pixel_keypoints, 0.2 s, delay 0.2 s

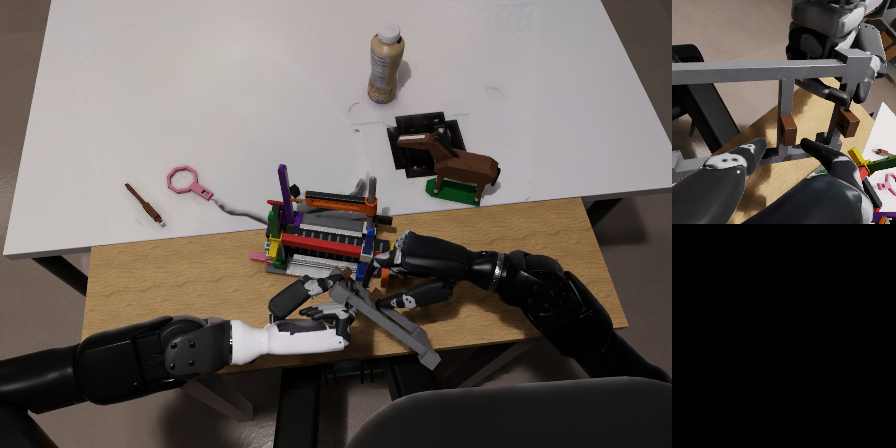R 53 98 719, -76 56 33, -64 -75 -18, 28, tips -1 91 171, -1 139 179, -14 100 120, -32 100 120, -50 102 118. L 11 73 678, 51 -77 39, 80 59 9, 7, tips -1 107 160, -4 135 172, 7 102 116, 26 106 115, 44 111 111. Camera 872, 0 -45 -90

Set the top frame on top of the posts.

R601542506540627504521594505t500500500i500500500r500500500 L460699500514589499502575500t500500500
